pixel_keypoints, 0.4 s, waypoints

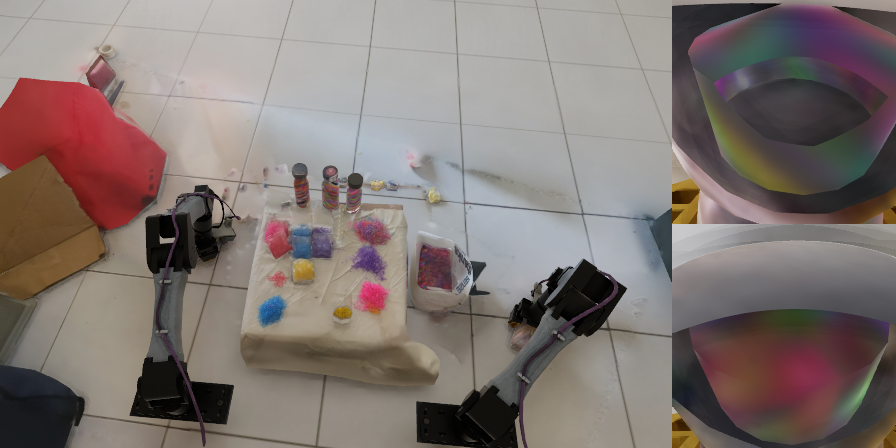R 554 308 1196, -13 67 73, 88 42 -23, 54. L -425 84 1316, -21 60 77, 51 74 -43, 50. Camera 971, 1 -50 -87

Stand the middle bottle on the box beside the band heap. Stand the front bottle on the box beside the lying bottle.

R714618467680644468703660469 L365498471369543474362521472
